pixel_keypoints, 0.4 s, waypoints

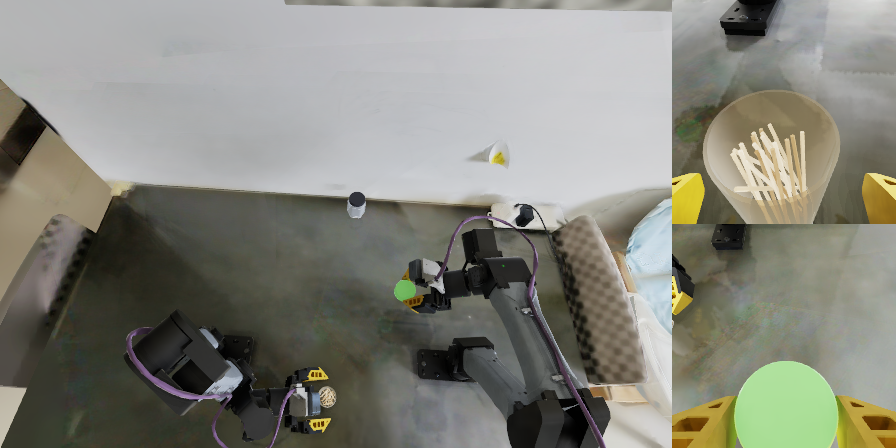R 162 150 768, -83 22 52, 7 -88 48, 44. L -28 408 792, 93 12 36, 7 88 -46, 78. Camera 930, 0 -48 -88

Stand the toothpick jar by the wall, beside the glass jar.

R625588500572616503571581497 L439765499490788504488733493
